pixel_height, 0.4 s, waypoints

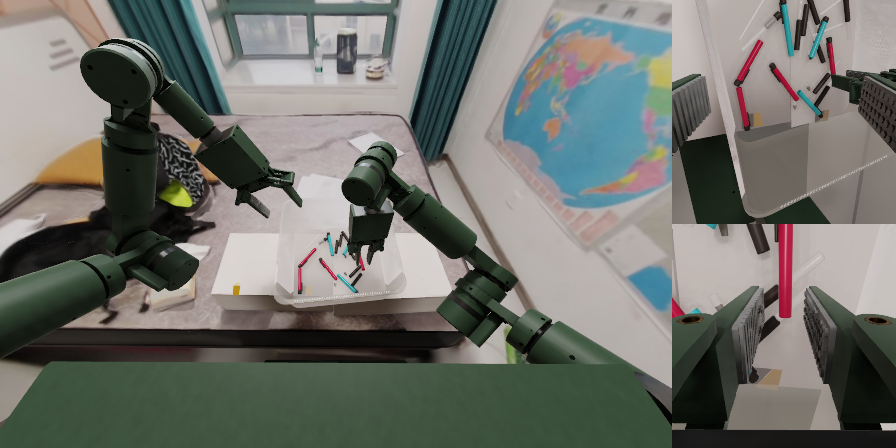R 81 577 355, 0 100 0, 99 0 14, 25. L -126 407 392, 42 90 6, 91 -42 -2, 85. Base. Head 0 50. Camera 756, 0 76 65, 100 0 0

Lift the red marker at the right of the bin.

R363261170500500500499 L285210349500500500500 B500500500 E500500
